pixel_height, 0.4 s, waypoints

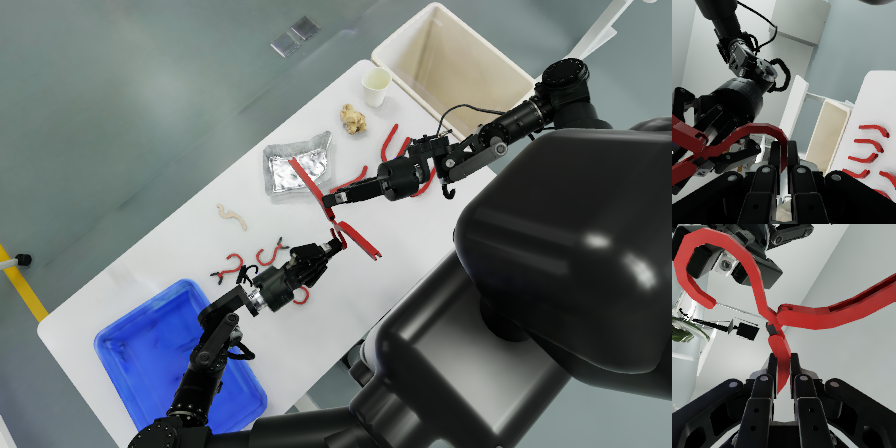R -14 698 233, -91 -19 -37, 30 -91 -28, 13. L -2 783 170, 81 8 59, 11 95 -28, 8. Camera 1121, 0 96 26, 100 0 0

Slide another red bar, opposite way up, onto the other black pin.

R331206416500500500487 L335247338500500500492
